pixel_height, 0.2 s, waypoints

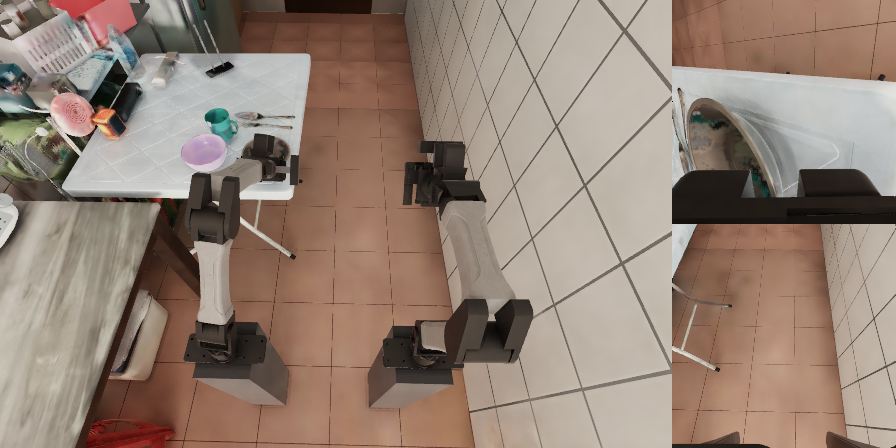R 225 694 520, 0 70 72, 100 1 0, 74. L -247 863 767, 3 77 64, -5 64 -76, 5. Camera 903, 0 84 54, 100 -1 0

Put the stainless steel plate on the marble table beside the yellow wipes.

R422198209 L257162087503499499495
